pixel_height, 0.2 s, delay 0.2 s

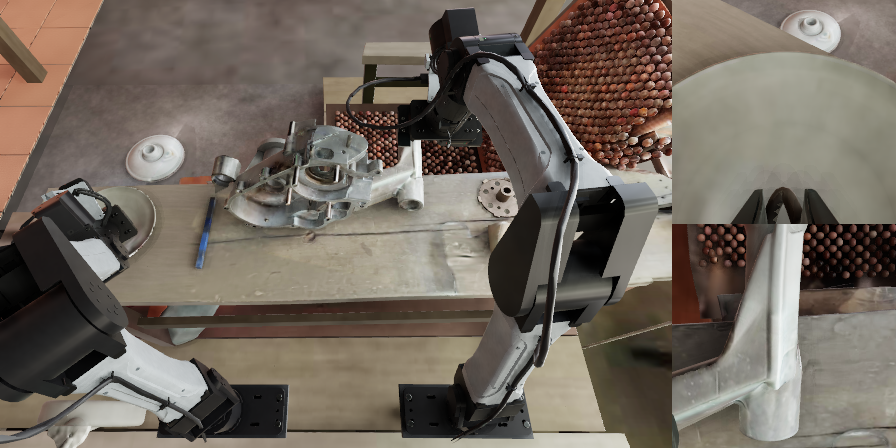R 163 528 441, 0 95 32, 100 1 0, 88. L -470 652 345, -47 61 64, 81 0 59, 16. Camera 696, -1 89 46, 100 1 0

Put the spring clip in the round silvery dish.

R430140169500500500501 L109225028500500500496
